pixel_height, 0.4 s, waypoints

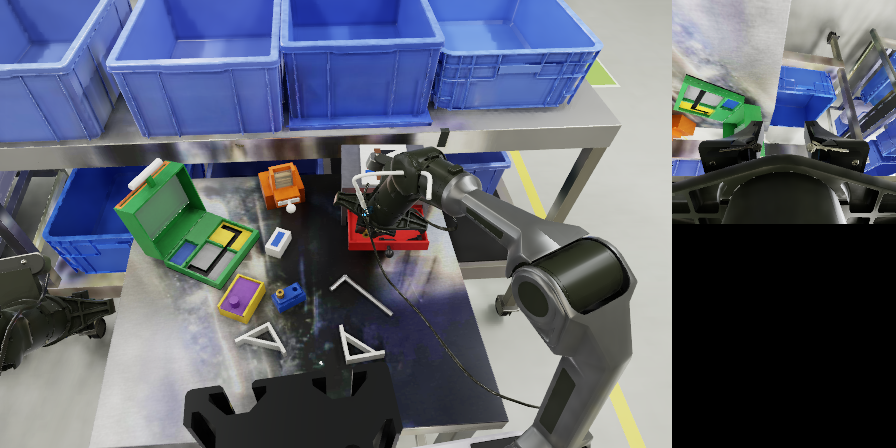R 59 625 531, -27 92 29, -94 -31 12, 13. L -389 577 332, -17 76 62, -97 -1 -26, 43. Camera 739, 0 76 66, 100 0 0

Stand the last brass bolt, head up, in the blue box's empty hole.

R330253107449539547487 L068311162500500500501
